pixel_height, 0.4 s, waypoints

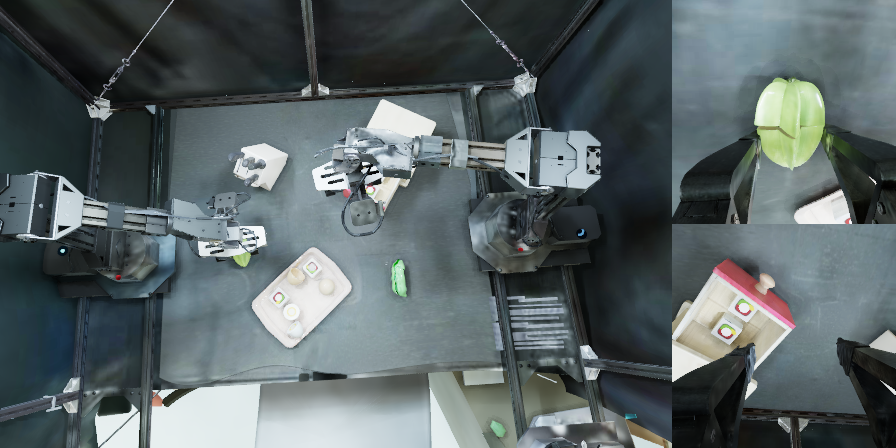R 29 842 294, 1 100 0, -98 1 -22, 61. L -235 1002 175, 0 100 0, 98 0 19, 42. Camera 1030, 0 97 24, 100 0 0

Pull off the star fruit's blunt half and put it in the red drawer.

R350186188500500500501 L240251052500500499478
